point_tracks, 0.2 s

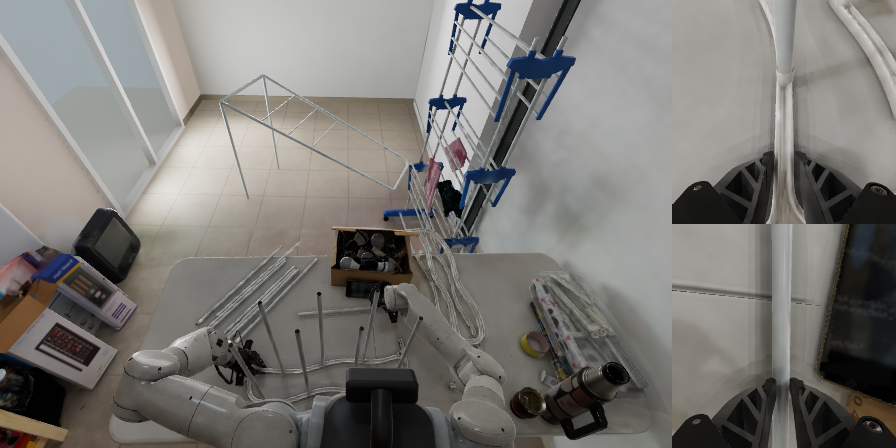R 211 335 1283, -5 39 92, -9 -92 38, 11. L -264 520 1126, 53 60 61, -6 74 -67, 14. Camera 1196, 1 -68 -74
0: (394.5, 301.7, 1.173)
1: (388.6, 310.4, 1.277)
2: (387.5, 302.5, 1.289)
10: (237.9, 358.3, 1.054)
11: (260.8, 374.8, 1.115)
12: (262.9, 364.7, 1.138)

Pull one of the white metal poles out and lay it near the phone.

0: (394.4, 302.0, 1.176)
1: (389.1, 312.3, 1.278)
2: (387.4, 301.1, 1.295)
10: (237.8, 358.4, 1.054)
11: (261.2, 372.7, 1.119)
12: (262.5, 366.9, 1.133)
